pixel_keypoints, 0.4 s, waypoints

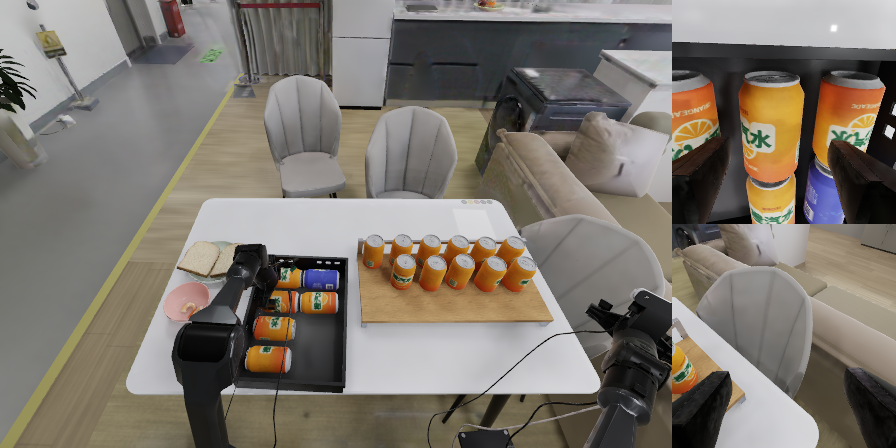R 617 201 660, 67 -11 73, 68 50 -54, 83. L -180 195 923, 8 55 83, 5 -83 55, 74. Camera 895, 1 -70 -71

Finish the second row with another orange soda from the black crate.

R795677500766620500824669500 L432586568443598552439635551
